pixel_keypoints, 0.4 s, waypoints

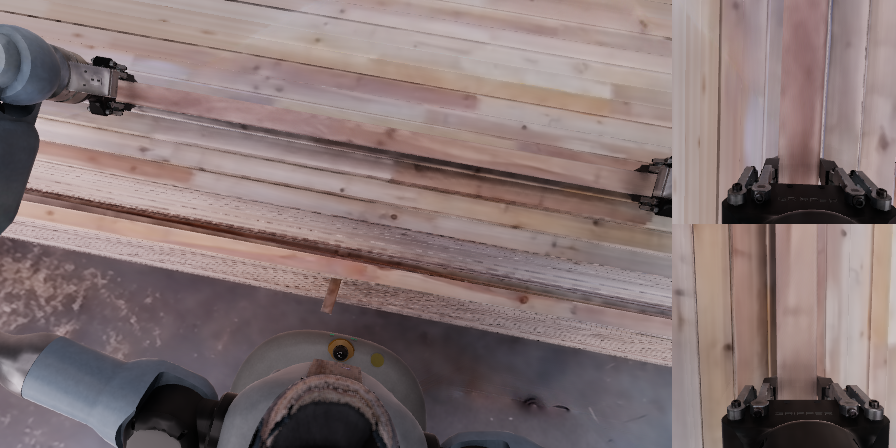R 528 -72 840, 7 -15 99, 17 -97 -16, 40. L -374 -240 880, 8 -15 99, -17 97 16, 40. Camera 1628, 0 -25 -97

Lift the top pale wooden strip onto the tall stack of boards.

R847432483800450482802432493 L260279488296317486297300497
